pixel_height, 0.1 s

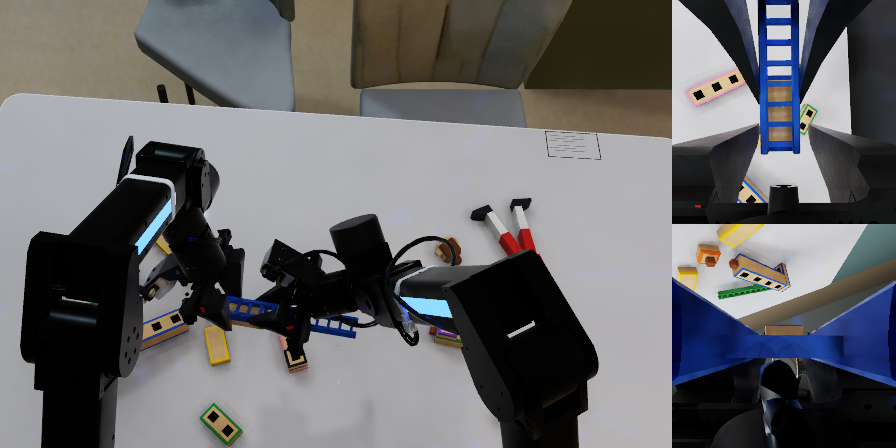R -101 827 341, -89 45 -2, -14 -33 -93, 31. L -140 832 342, 29 88 -38, -16 -34 -93, 45. Camera 1023, 1 86 50, 100 -1 0

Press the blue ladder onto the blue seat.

R259312196500500500469 L230311192502500501501
